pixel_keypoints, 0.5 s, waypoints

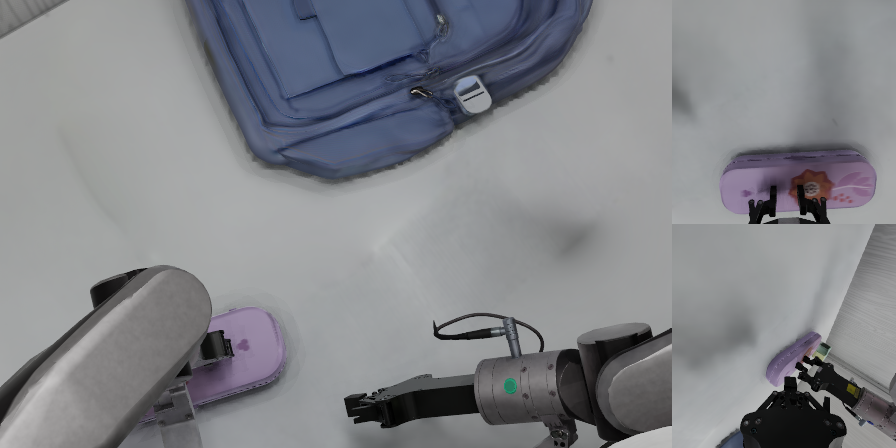R 21 171 886, -82 19 54, -52 12 -84, 0. L -146 136 932, -2 24 97, -96 26 -8, 28. Camera 980, 0 -29 -96

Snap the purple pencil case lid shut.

R637756498528769498517778498 L336686506329716505380695506
